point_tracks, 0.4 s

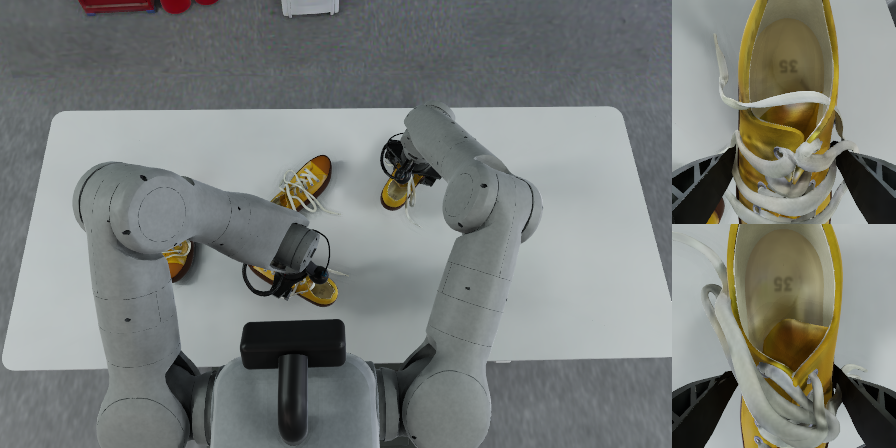R 183 -127 1196, 0 24 97, -83 -55 13, 79. L -89 119 1078, -1 34 94, -46 83 -31, 79. Camera 1157, 2 -34 -94
0: (416.2, 156.1, 1.080)
1: (424.7, 184.4, 1.190)
2: (391.8, 163.7, 1.203)
10: (293.3, 262.2, 0.965)
11: (286.3, 295.0, 1.063)
12: (307.5, 257.6, 1.093)

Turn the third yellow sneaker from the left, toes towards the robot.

0: (416.2, 156.1, 1.080)
1: (417.8, 180.0, 1.192)
2: (398.6, 168.0, 1.200)
10: (256.1, 218.9, 0.985)
11: (262.8, 246.4, 1.091)
12: (262.2, 222.6, 1.108)
